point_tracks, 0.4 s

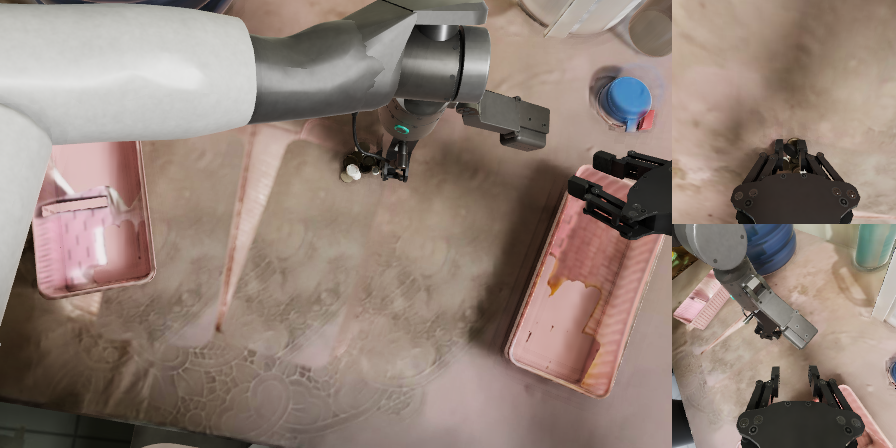R 234 -44 704, -70 -39 60, 70 -56 44, 34. L 60 -77 872, -7 20 98, -7 98 -20, 17. Camera 847, 8 -19 -98
0: (726.3, 226.6, 0.632)
1: (577.1, 191.7, 0.692)
2: (610.0, 159.6, 0.716)
10: (406.1, 120.4, 0.755)
11: (388.1, 171.1, 0.868)
12: (390.1, 139.7, 0.876)

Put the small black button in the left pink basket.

0: (726.3, 226.4, 0.632)
1: (577.6, 191.3, 0.692)
2: (609.6, 159.8, 0.716)
10: (407.1, 115.6, 0.736)
11: (389.0, 167.5, 0.850)
12: (390.7, 137.3, 0.857)
